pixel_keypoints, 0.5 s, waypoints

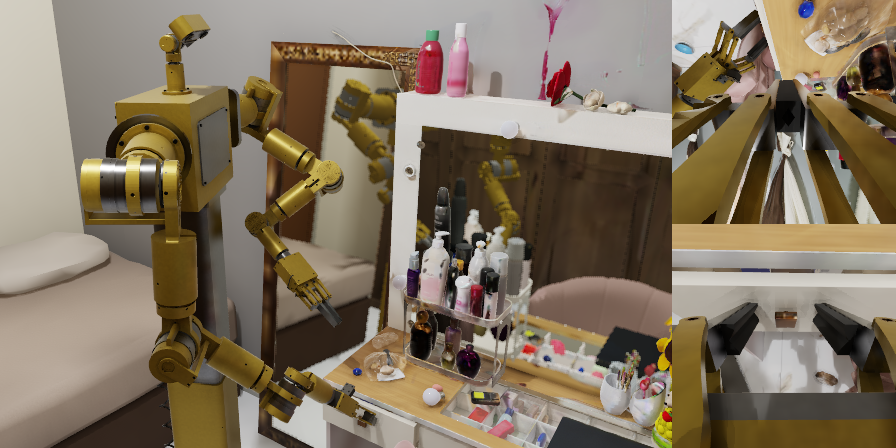R 68 512 1605, 40 47 78, 82 20 -54, 60. L -3 264 1660, 63 72 -31, 65 -26 72, 0. Camera 1104, 0 -94 -34

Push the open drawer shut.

R512765509518774507540788510 L472594500502640501496646498
